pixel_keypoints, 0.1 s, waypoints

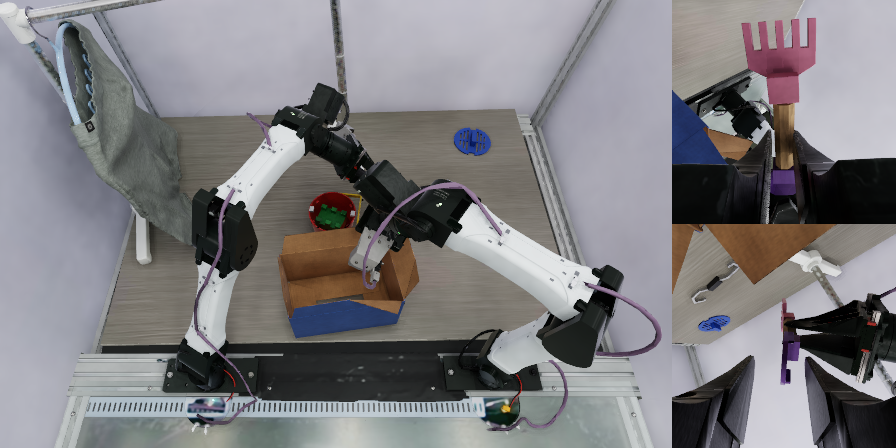R 105 -49 822, -16 -6 99, -86 -48 -17, 41. L 96 -96 891, 81 35 47, 55 -73 -41, 14. Camera 950, -2 -51 -86

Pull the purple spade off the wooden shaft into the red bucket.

R570460514560469511537448510 L501399501547429504542440498
